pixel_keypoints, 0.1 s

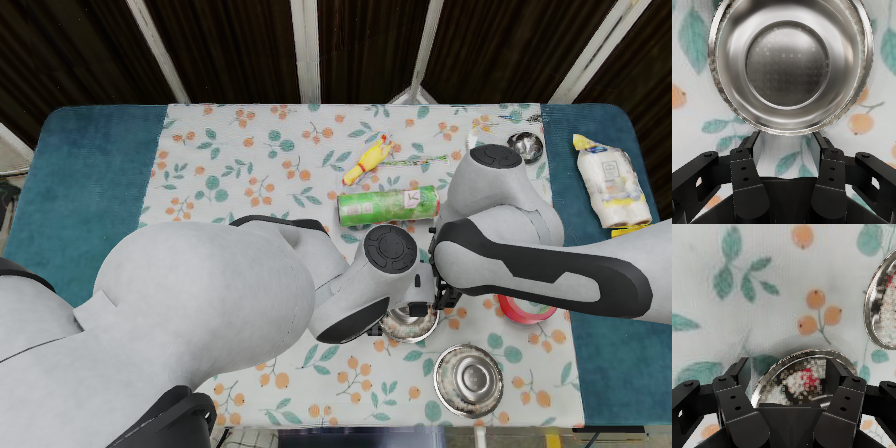R 192 124 833, -8 67 74, 2 75 -67, 66. L 67 162 838, -1 40 92, -1 92 -40, 45. Camera 850, 0 -40 -92

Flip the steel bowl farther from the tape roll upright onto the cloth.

R612537500590565503598624500 L542601501537648502537603499
